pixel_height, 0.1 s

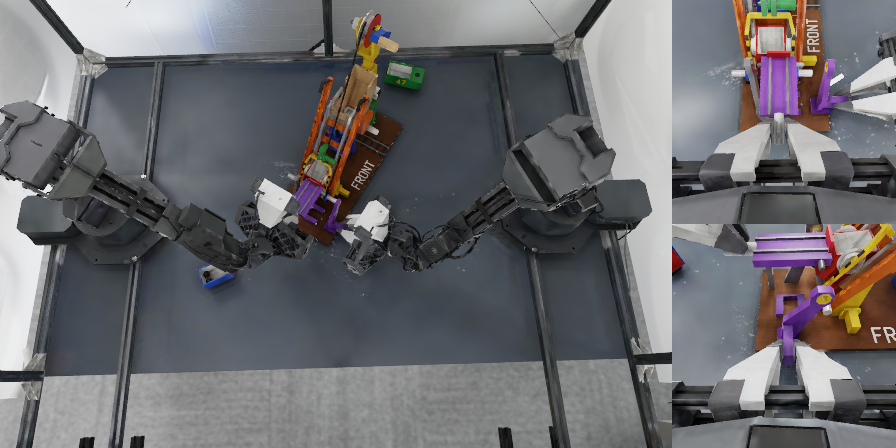R 3 933 283, -75 50 44, 51 2 86, 10. L -106 874 289, 35 72 59, 86 0 -51, 11. Camera 968, -1 95 30, 100 1 0

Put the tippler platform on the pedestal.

R344229035500500500490 L289218093500500500489
